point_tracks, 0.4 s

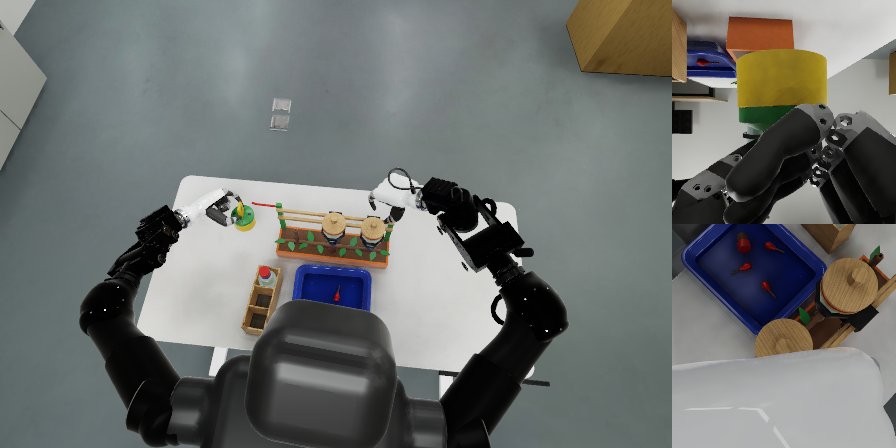R 112 -23 1028, -33 63 70, -64 -70 32, 36, tips -37 129 191, -36 186 197, -41 131 146, -61 134 136, -82 139 129. L -270 -36 1160, 94 18 28, 4 -89 45, 29, tips 52 110 186, 56 176 197, 56 125 144, 76 130 135, 97 134 126. Camera 1180, 2 -44 -90
0: (401.7, 181.5, 0.943)
1: (388.0, 222.8, 1.019)
2: (373.0, 207.4, 1.037)
3: (-0.037, 0.129, 0.191)
4: (-0.036, 0.186, 0.197)
5: (-0.041, 0.131, 0.146)
6: (-0.061, 0.134, 0.136)
7: (-0.082, 0.139, 0.129)
10: (196.8, 202.8, 1.127)
11: (242.0, 203.6, 1.172)
12: (239.5, 218.8, 1.149)
13: (0.052, 0.110, 0.186)
14: (0.056, 0.176, 0.197)
15: (0.056, 0.125, 0.144)
16: (0.076, 0.130, 0.135)
17: (0.097, 0.134, 0.126)

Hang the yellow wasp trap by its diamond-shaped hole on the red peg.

0: (401.6, 181.5, 0.943)
1: (388.6, 223.4, 1.018)
2: (372.4, 206.8, 1.038)
3: (-0.037, 0.130, 0.190)
10: (202.1, 191.9, 1.119)
11: (246.4, 200.1, 1.152)
12: (244.8, 206.3, 1.144)
